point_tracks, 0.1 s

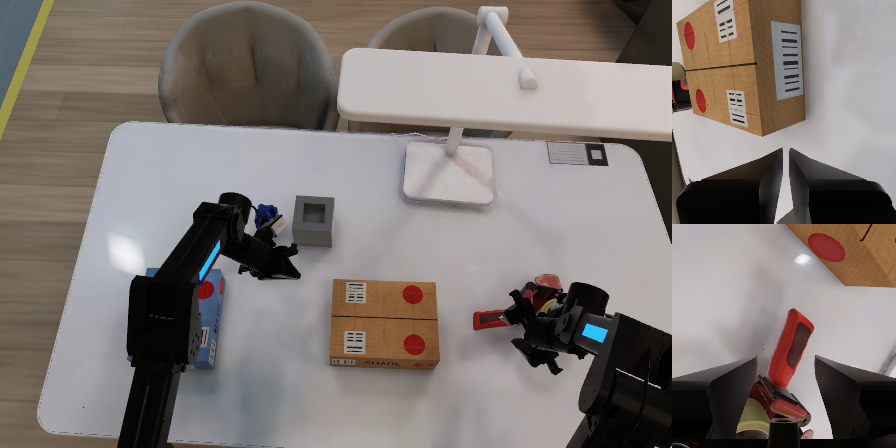R 343 209 1034, -29 12 95, -46 -89 -2, 45. L -83 105 1070, 70 43 56, -70 26 67, 0. Camera 1104, -1 -49 -87
0: (551.0, 334.7, 0.920)
1: (517.4, 344.7, 1.035)
2: (502.3, 315.4, 1.033)
10: (248.6, 251.8, 1.002)
11: (292.3, 276.5, 1.076)
12: (298.6, 274.6, 1.063)

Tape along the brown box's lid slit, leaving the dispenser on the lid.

0: (562.7, 331.7, 0.913)
1: (526.1, 342.3, 1.027)
2: (524.7, 308.3, 1.034)
10: (248.3, 253.1, 1.004)
11: (291.9, 278.4, 1.078)
12: (298.2, 276.4, 1.064)
